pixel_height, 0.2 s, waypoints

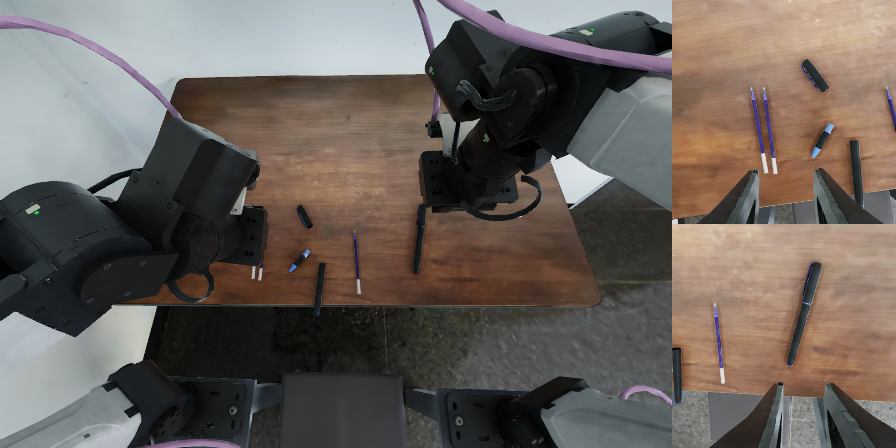R 142 373 220, 0 98 22, 100 0 4, 22. L -135 381 187, 6 85 52, 99 1 -13, 29. Camera 555, -2 90 44, 100 3 0

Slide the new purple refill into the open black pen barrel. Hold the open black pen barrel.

R416208154502504499501 L269233152504492498499
